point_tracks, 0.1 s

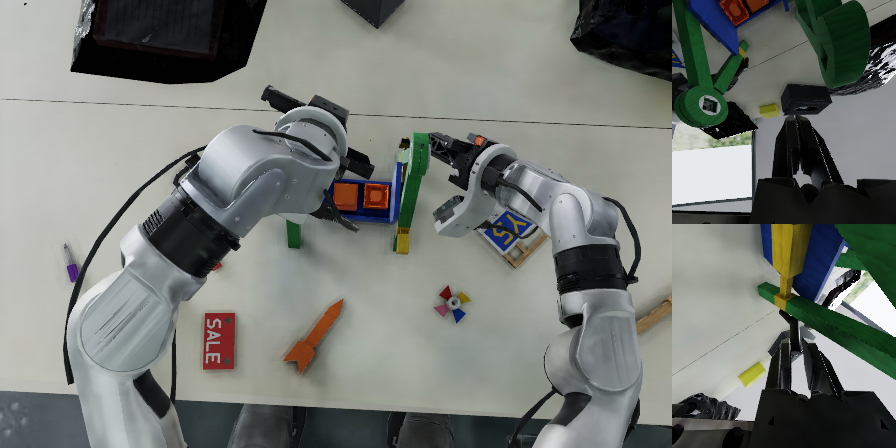R 120 -102 781, -56 -44 71, -75 -11 -66, 11. L -8 -113 656, 15 -43 89, -90 -42 -5, 0. Camera 834, 0 -24 -97
0: (505.8, 178.6, 0.697)
1: (441.3, 143.5, 0.791)
2: (425.1, 138.6, 0.771)
10: (305.5, 153.2, 0.549)
11: (319.6, 111.0, 0.656)
12: (337.0, 119.3, 0.657)

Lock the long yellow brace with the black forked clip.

0: (504.2, 181.6, 0.705)
1: (438.5, 146.3, 0.797)
2: (428.1, 143.1, 0.784)
10: (305.6, 153.5, 0.550)
11: (319.7, 111.1, 0.656)
12: (337.1, 119.5, 0.657)
